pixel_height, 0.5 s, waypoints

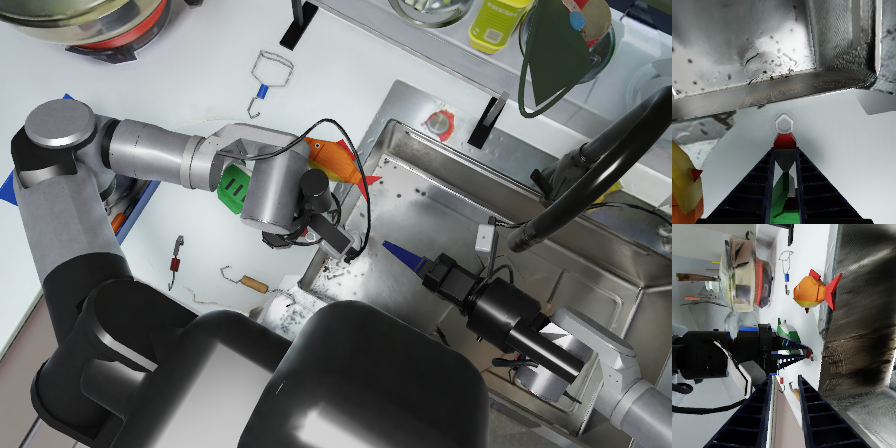R 86 900 141, -74 28 61, 31 95 -6, 28. L -67 997 191, 7 100 -5, -61 0 -79, 22. Camera 1203, 0 98 19, 100 0 0

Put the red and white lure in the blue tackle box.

R391247303500500499501 L270205285500466525478
